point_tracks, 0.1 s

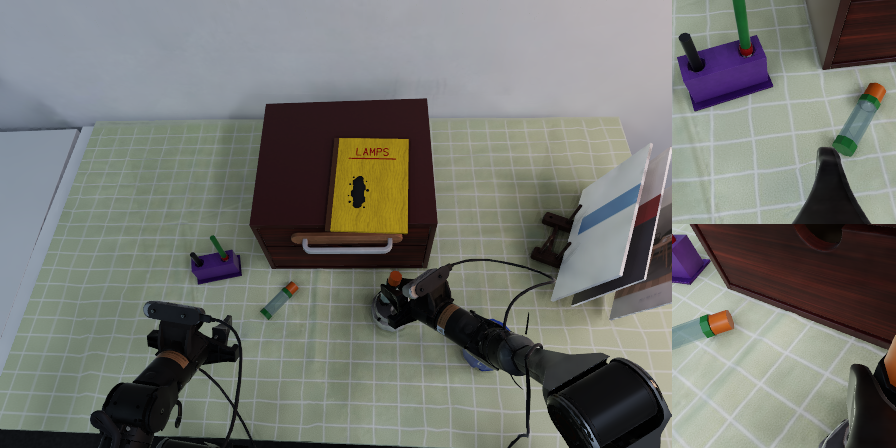R 108 120 890, -61 -31 73, 78 -41 48, 24. L -206 164 777, 20 -32 93, 98 12 -16, 43. Camera 945, -8 -48 -88
0: (440.2, 314.3, 0.803)
1: (383.6, 291.8, 0.880)
2: (400.0, 280.9, 0.901)
10: (176.8, 364.5, 0.666)
11: (231.3, 324.2, 0.771)
12: (196.1, 318.3, 0.782)

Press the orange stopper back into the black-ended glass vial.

0: (440.9, 314.3, 0.805)
1: (389.6, 288.6, 0.889)
2: (397.1, 283.7, 0.898)
10: (175.7, 364.4, 0.665)
11: (230.3, 323.6, 0.771)
12: (194.5, 317.5, 0.781)
